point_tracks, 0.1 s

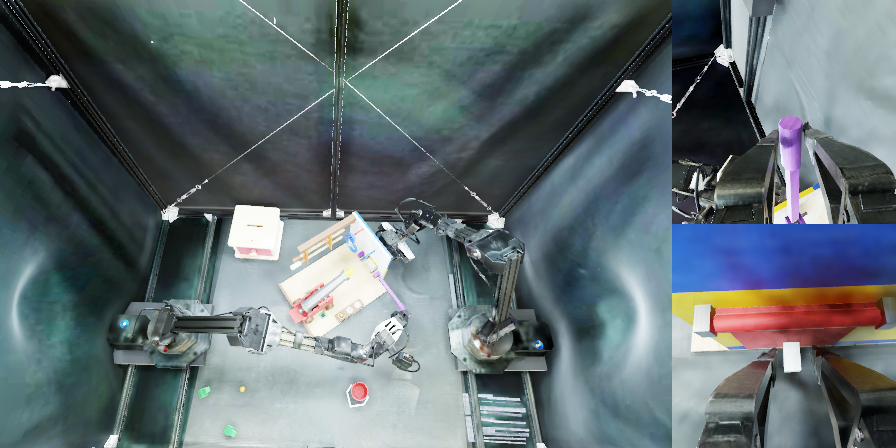R 140 120 1284, -62 65 43, -55 -76 36, 26. L 214 280 1181, 69 -33 65, -37 61 70, 17. Camera 1248, 2 -44 -90
0: (402.3, 236.9, 1.232)
1: (381.5, 265.0, 1.276)
2: (373.5, 254.3, 1.292)
10: (381.5, 333.8, 1.103)
11: (402.1, 316.7, 1.194)
12: (408.1, 311.3, 1.168)

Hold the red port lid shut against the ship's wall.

0: (401.8, 237.2, 1.231)
1: (381.3, 265.7, 1.274)
2: (373.1, 255.0, 1.290)
10: (379.4, 331.2, 1.108)
11: (401.1, 312.8, 1.194)
12: (404.3, 309.9, 1.180)
